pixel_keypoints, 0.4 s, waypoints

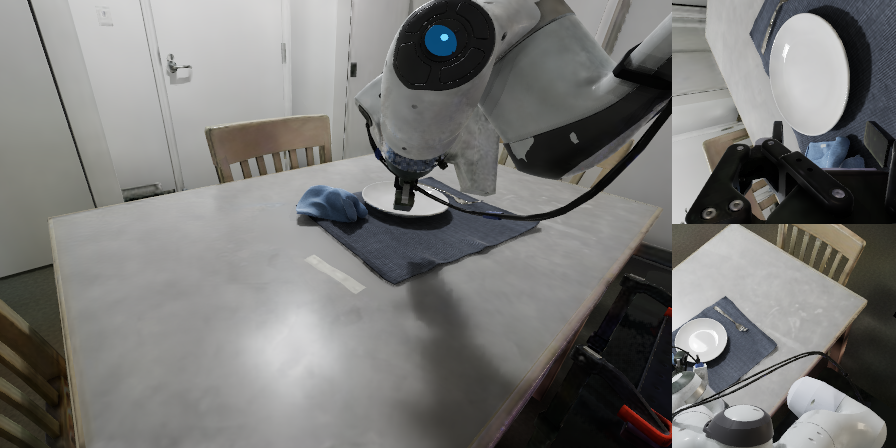R 121 -83 570, 13 13 98, -16 98 -11, 73. Camera 312, 5 -88 -47

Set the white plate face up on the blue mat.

R581377463578373472570464468
